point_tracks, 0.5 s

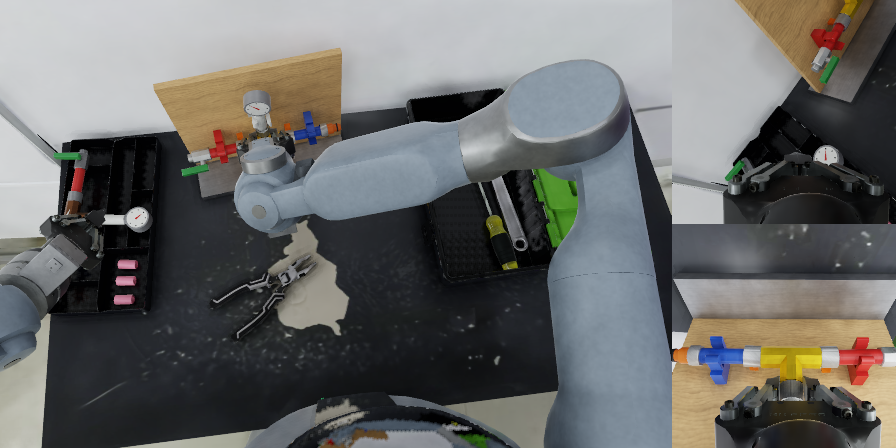R -130 -164 914, -17 -44 88, -97 22 -8, 24. L -381 -20 828, 1 -45 89, 65 68 34, 0. Camera 940, 0 -34 -94
0: (266.7, 153.9, 0.808)
1: (275.6, 130.4, 0.916)
2: (251.5, 135.4, 0.912)
10: (66.5, 248.6, 0.722)
11: (107.1, 216.1, 0.832)
12: (97.3, 207.6, 0.825)

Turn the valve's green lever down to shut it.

0: (266.6, 151.6, 0.808)
1: (268.9, 129.2, 0.915)
2: (257.9, 131.5, 0.913)
10: (110.2, 208.5, 0.752)
11: (142.4, 181.5, 0.862)
12: (133.3, 173.0, 0.855)
